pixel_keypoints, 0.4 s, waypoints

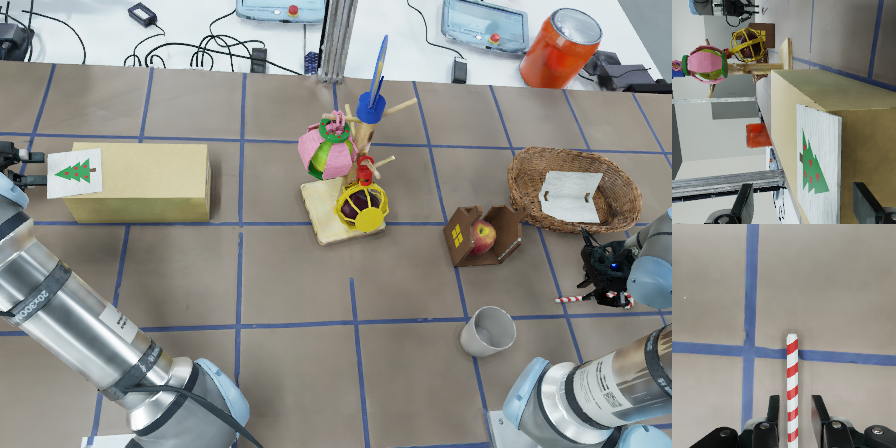R 554 148 1060, -14 50 86, -14 -87 48, 25. L -573 -107 938, 90 -6 43, -34 53 78, 68. Camera 954, 14 -50 -86

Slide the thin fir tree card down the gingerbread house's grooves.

R783566500753616499743584502 L150418509223429492221406526
